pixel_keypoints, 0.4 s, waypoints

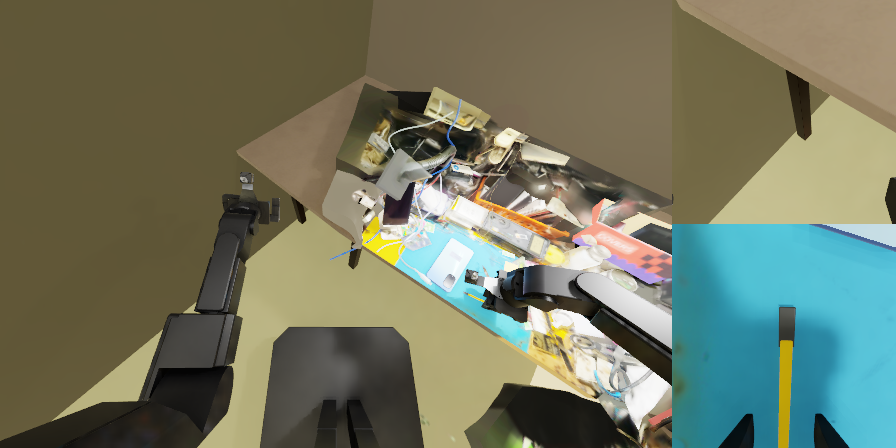R 397 203 559, -2 49 87, 44 -78 45, 28. L -234 -71 640, -7 -45 89, 99 7 12, 99. Base. Camera 597, 0 -50 -86

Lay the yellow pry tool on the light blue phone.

R684601506649621515649611493 B500500499
